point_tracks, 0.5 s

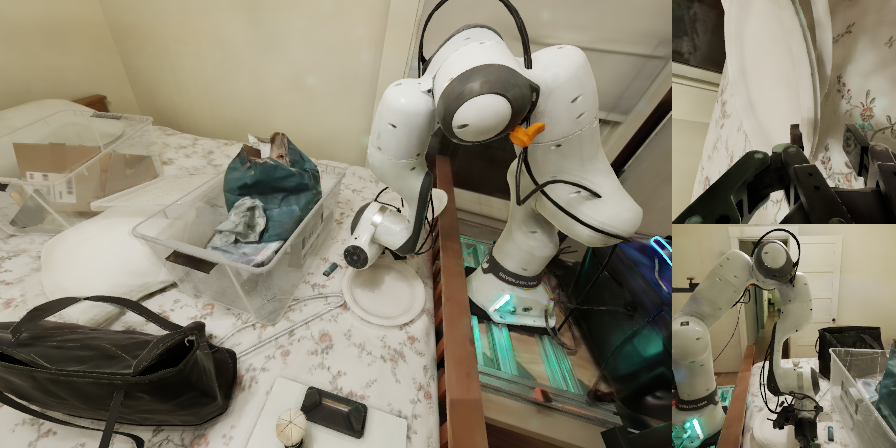R 181 20 998, 38 -19 90, 9 98 17, 36. Camera 692, 7 -77 -64
0: (376.9, 237.1, 0.889)
1: (384.4, 221.9, 0.993)
2: (385.2, 236.7, 1.002)

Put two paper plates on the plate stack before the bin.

0: (376.0, 236.8, 0.894)
1: (383.6, 222.0, 0.997)
2: (384.3, 236.8, 1.007)
